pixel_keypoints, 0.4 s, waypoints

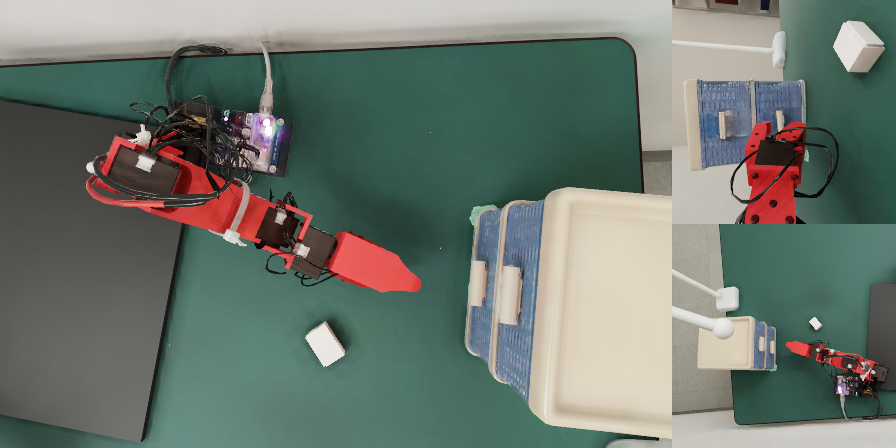R 49 42 378, 90 40 15, -16 -1 99, 25. Camera 432, -5 -4 -100

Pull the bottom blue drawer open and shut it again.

R460496569606581528594574515
